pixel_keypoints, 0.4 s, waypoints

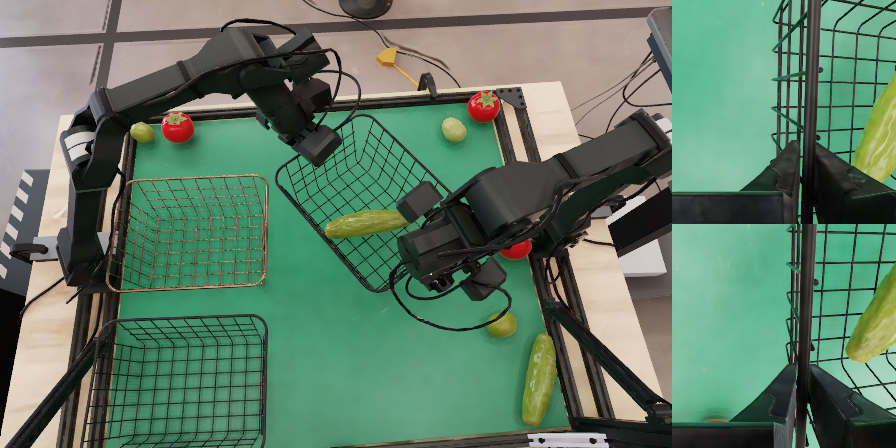R 163 38 710, -10 20 97, -62 -78 9, 6. L -40 -129 793, 41 47 78, 60 51 -62, 3. Camera 867, -1 -37 -93

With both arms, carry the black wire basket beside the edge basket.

R664587456630605462619595458 L424477393470516419462511414
